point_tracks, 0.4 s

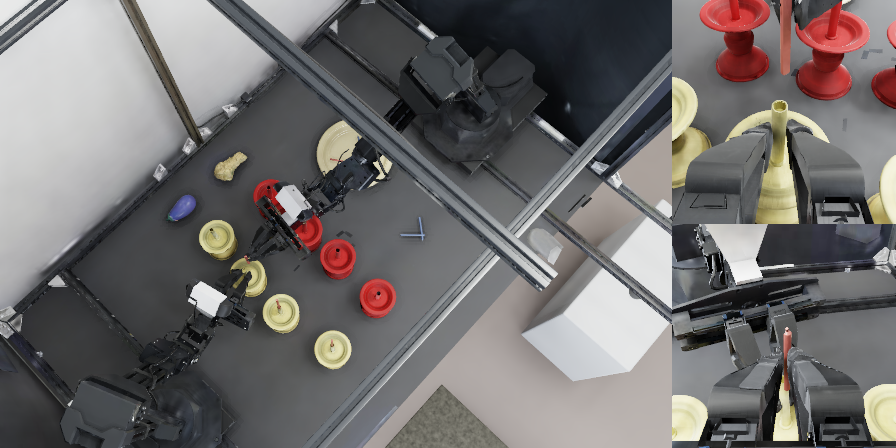R -169 62 1326, -78 62 0, -61 -76 23, 3. L -191 105 1387, 47 -67 58, 86 48 -15, 8. Camera 1462, 0 -29 -96
0: (298.2, 217.3, 1.327)
1: (254.3, 259.6, 1.323)
2: (247.5, 250.5, 1.329)
10: (210.5, 317.8, 1.318)
11: (249.7, 277.8, 1.385)
12: (238.2, 271.1, 1.389)

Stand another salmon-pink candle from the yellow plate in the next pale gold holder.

0: (293.7, 223.4, 1.323)
1: (249.2, 265.4, 1.318)
2: (243.2, 257.6, 1.323)
10: (210.5, 317.8, 1.317)
11: (248.0, 276.9, 1.385)
12: (239.9, 272.2, 1.388)
